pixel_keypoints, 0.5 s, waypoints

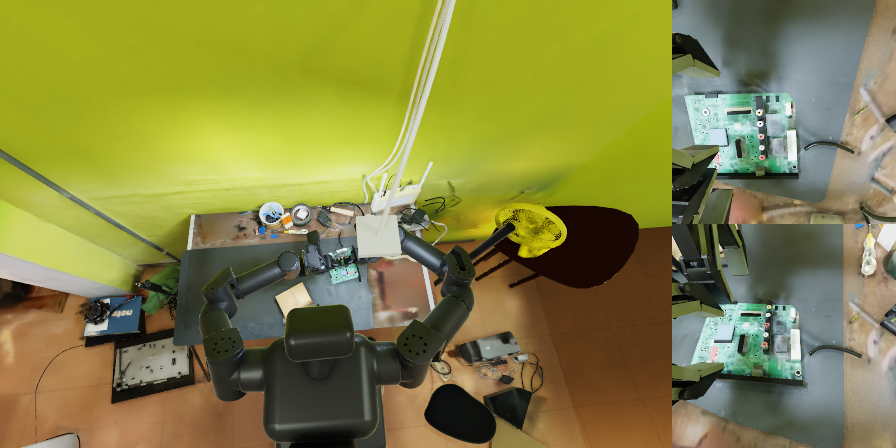R 66 170 1318, -40 45 80, 89 -2 45, 49. L -21 191 1323, 31 31 90, 92 -32 -21, 70. Camera 1352, 1 -40 -92

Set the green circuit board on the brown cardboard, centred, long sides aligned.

R533541504510556501526554506 L488554505509558502487568506
